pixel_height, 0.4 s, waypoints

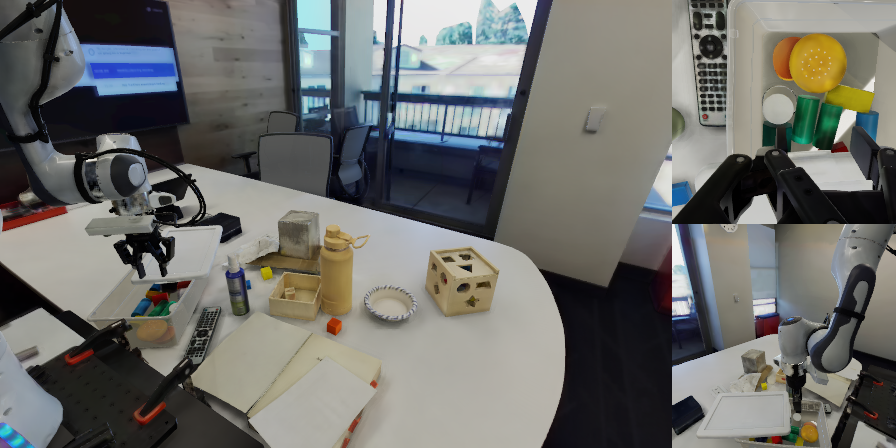R -474 477 700, 5 99 -11, -100 4 -6, 52. Camera 643, 0 44 90, 100 1 0

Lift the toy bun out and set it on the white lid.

R148314067504498505534
